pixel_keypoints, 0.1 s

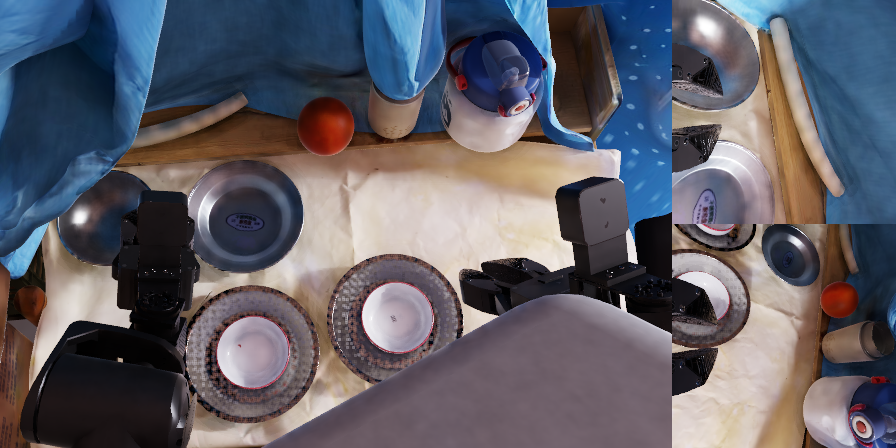R 154 53 780, -36 -18 92, 91 -27 31, 22. L -222 -11 902, -19 -51 84, 97 6 26, 27. Camera 887, 0 -34 -94

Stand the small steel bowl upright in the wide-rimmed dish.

R726604478635569480671550483 L322568501332486496315485504
